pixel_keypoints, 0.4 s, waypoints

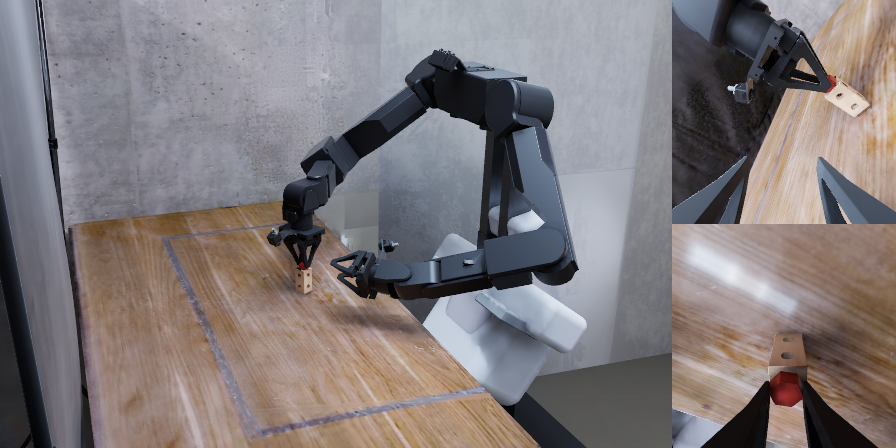R -80 93 1905, 4 94 33, -74 -19 65, 24. L 7 106 1783, -88 -14 46, 29 63 72, 53. Camera 824, 0 -94 -34

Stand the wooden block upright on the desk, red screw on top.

R466493498472563503466560494 L551580500508582501499552498
